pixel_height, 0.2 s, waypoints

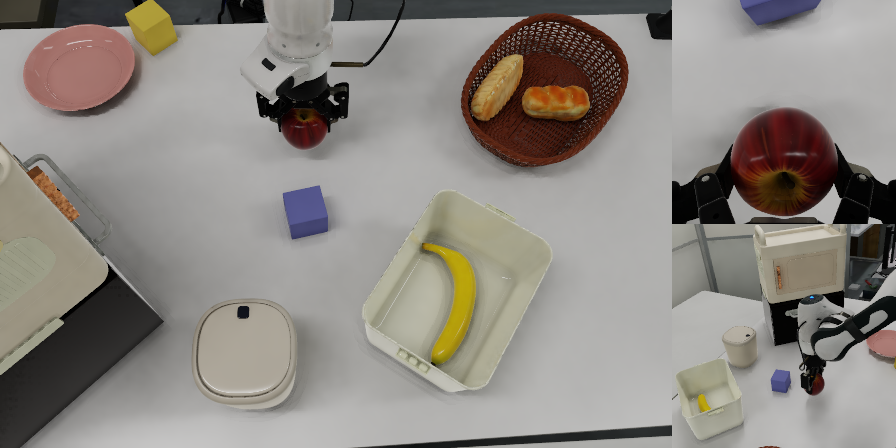R -40 791 545, 0 100 -1, -100 0 1, 77. Camera 858, 1 91 42, 100 -2 0

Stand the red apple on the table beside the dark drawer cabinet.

R304120079502500500460
